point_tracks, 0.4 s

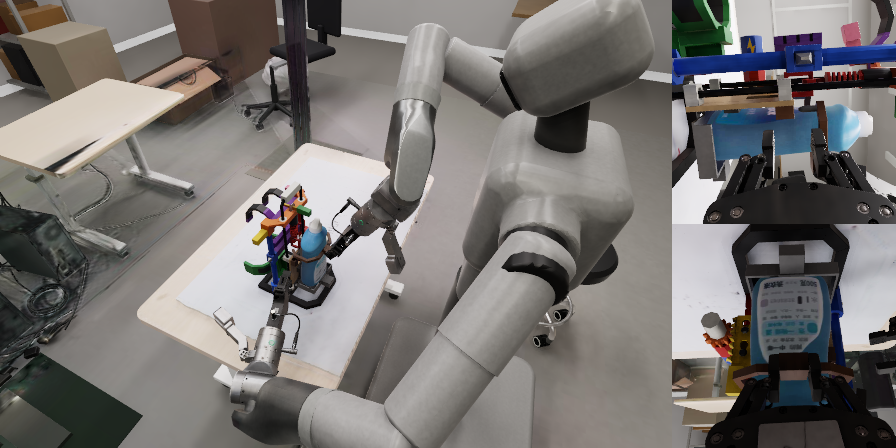R -6 63 889, -46 45 77, -47 61 -64, 21. L -119 136 876, 13 -71 69, 3 -69 -72, 28. Camera 844, 0 -72 -69
0: (358.2, 228.1, 0.797)
1: (337.5, 244.4, 0.902)
2: (329.3, 255.6, 0.876)
10: (274.2, 326.2, 0.793)
11: (285.7, 274.9, 0.859)
12: (287.1, 286.6, 0.893)

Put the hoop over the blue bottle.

0: (358.3, 228.4, 0.799)
1: (334.9, 248.0, 0.897)
2: (331.1, 253.3, 0.884)
10: (274.2, 326.2, 0.793)
11: (285.7, 274.9, 0.859)
12: (287.0, 286.7, 0.893)
